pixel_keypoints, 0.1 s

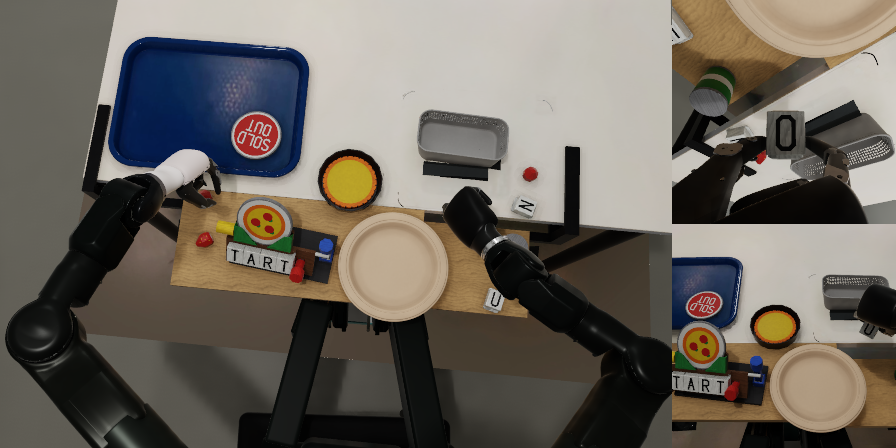R 247 -17 1141, 25 -12 96, -76 -64 12, 32, tips 0 98 183, 1 145 181, -8 100 123, -30 101 120, -51 110 120. L -228 -48 1136, 46 49 74, 17 -87 47, 19, tips 12 112 182, 12 147 184, 14 106 127, 37 110 123, 59 116 121. Camera 1233, 0 -22 -98

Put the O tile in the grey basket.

R618479504634470500617452499i500500500r500500500 L340409500384447501378477499t500500500i500500500r500500500
